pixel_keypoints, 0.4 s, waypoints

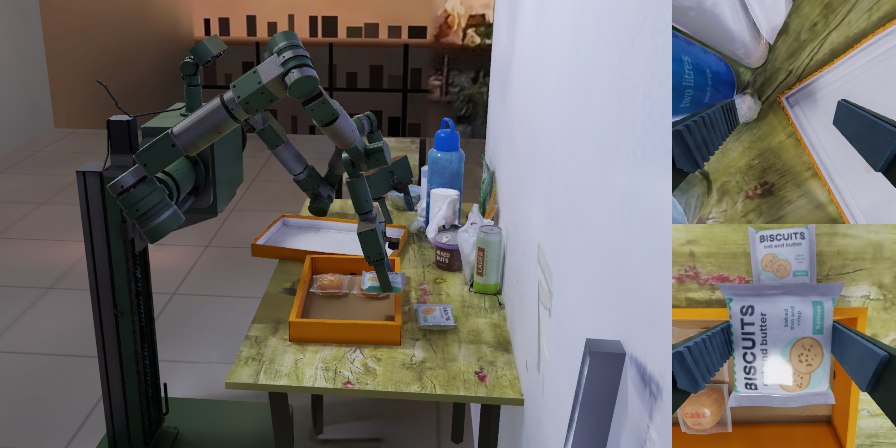R 114 123 1781, 30 91 30, -8 33 -94, 80. L 184 -31 2286, 32 91 26, -72 41 -56, 86. Camera 835, 0 -94 -34

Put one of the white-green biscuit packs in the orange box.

R522522507538580505537605509 L550427500551495500575473500
